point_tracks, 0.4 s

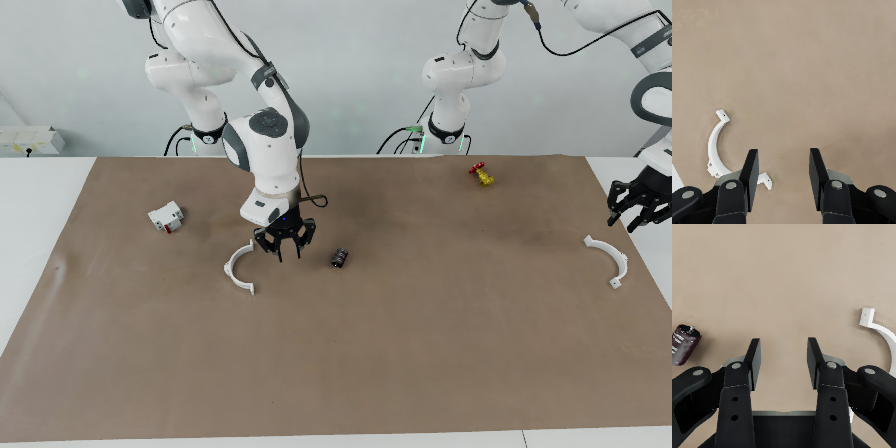R -111 73 900, 3 74 67, -97 18 -16, 40. L 648 -1 859, -13 72 68, -91 -36 20, 40. Camera 885, 2 -58 -82
0: (282.8, 216.4, 0.820)
1: (301.6, 252.1, 0.905)
2: (276.6, 257.0, 0.896)
10: (659.5, 181.8, 0.777)
11: (607.8, 219.1, 0.865)
12: (635.8, 228.5, 0.854)

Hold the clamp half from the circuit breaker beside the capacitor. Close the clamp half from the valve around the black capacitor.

0: (235.2, 217.5, 0.817)
1: (263.5, 251.0, 0.901)
2: (240.6, 263.6, 0.881)
10: (679.4, 210.2, 0.846)
11: (629.3, 244.6, 0.924)
12: (656.1, 256.4, 0.906)
